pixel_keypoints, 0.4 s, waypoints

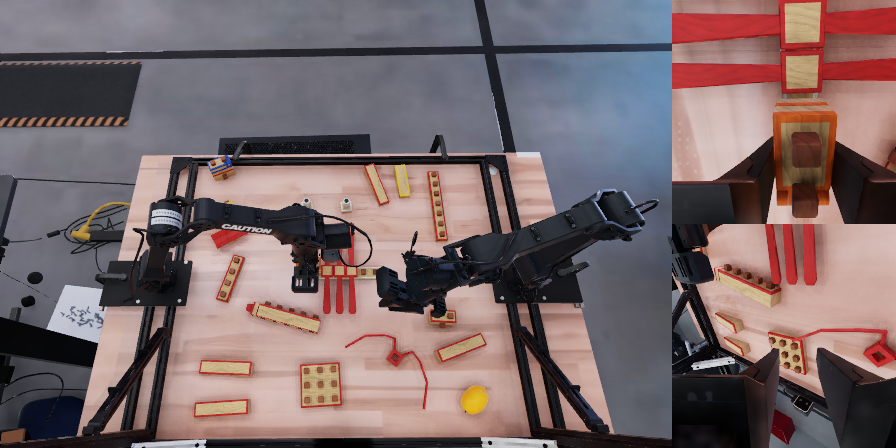R 112 178 858, -61 48 63, 79 36 49, 25. L -72 105 1009, 0 42 91, -1 91 -42, 31. Camera 1024, 0 -42 -91

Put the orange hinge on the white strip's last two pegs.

R593590500543617498560627502 L470538506473569512472558499
